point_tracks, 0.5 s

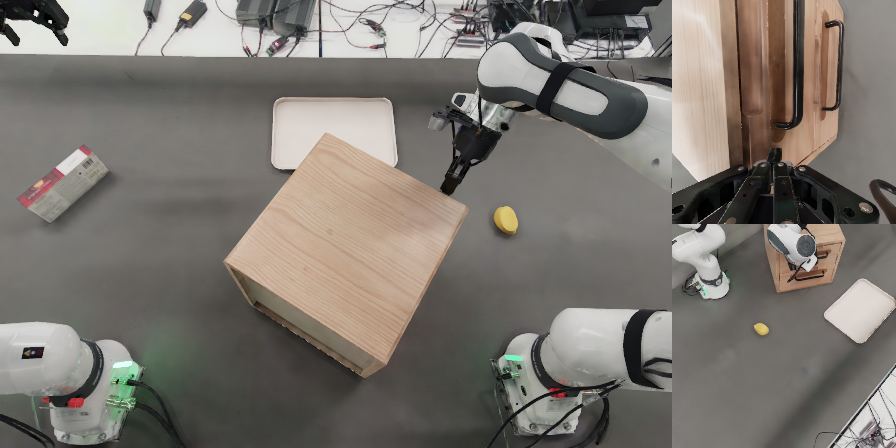R 223 -51 847, -35 80 49, 39 -35 85, 0. Camera 1044, 2 -39 -92
0: (471.0, 149.7, 0.788)
1: (440.8, 201.5, 0.838)
2: (442.4, 198.7, 0.855)

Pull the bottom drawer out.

0: (466.7, 135.3, 0.831)
1: (436.5, 187.7, 0.857)
2: (440.1, 182.6, 0.907)
